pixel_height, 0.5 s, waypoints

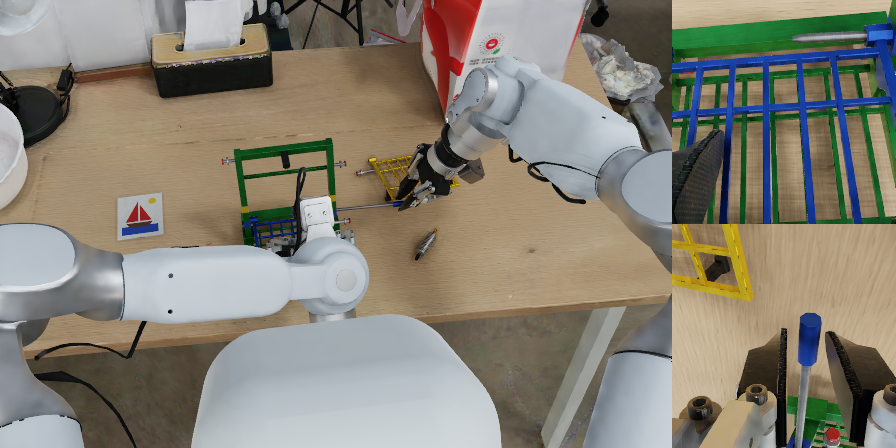R 109 969 817, -43 90 9, 17 18 -97, 17. L -45 965 737, -12 69 72, 99 1 16, 80. Camera 1037, 0 78 62, 100 0 0

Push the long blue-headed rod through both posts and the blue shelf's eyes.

R401202068500500501483 L308239071499500500460
